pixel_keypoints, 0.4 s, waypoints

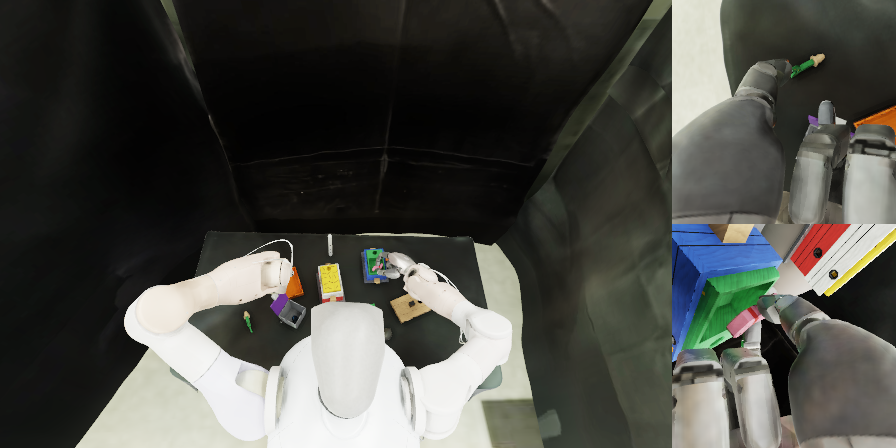R 164 175 1421, -69 32 65, -15 82 -56, 7, tips -39 -89 194, -39 -102 193, -22 -78 97, -3 -80 91, 16 -85 80. L -260 226 1182, -77 29 57, 59 -5 81, 44, tips -48 71 197, -46 125 198, -25 78 97, -3 80 93, 15 86 83. Camera 1352, -1 -56 -83

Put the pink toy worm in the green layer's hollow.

R563554503540563501539568506t500500500 L447589500431596504415603497t500500500i500500500
